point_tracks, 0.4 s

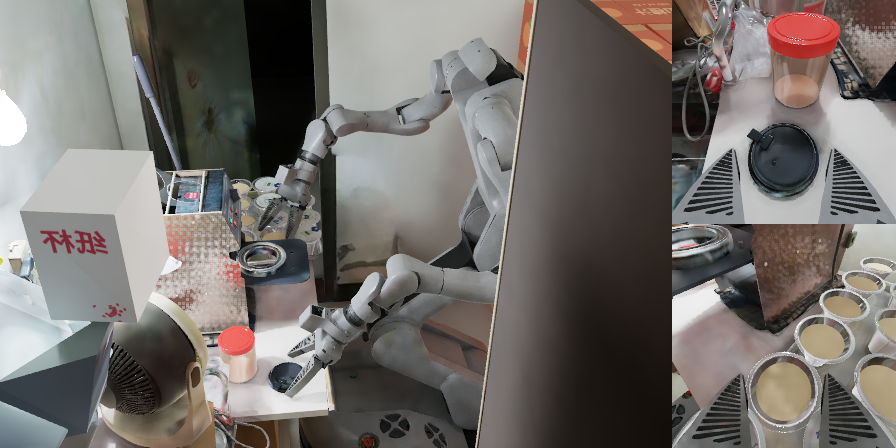R -186 32 2101, -43 90 1, -76 -37 54, 101. L -111 369 1729, -64 64 43, -2 -56 83, 119. Camera 1298, 0 -83 -56
0: (291.3, 198.4, 2.100)
1: (288.8, 242.2, 2.068)
2: (260.2, 227.1, 2.134)
10: (321.8, 345.8, 1.677)
11: (292.2, 353.1, 1.786)
12: (290.1, 394.9, 1.671)

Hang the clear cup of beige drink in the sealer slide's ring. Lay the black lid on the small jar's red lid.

0: (291.2, 198.4, 2.100)
1: (288.0, 241.9, 2.070)
2: (260.8, 227.5, 2.133)
10: (322.1, 346.0, 1.678)
11: (292.5, 353.7, 1.785)
12: (290.5, 394.8, 1.672)
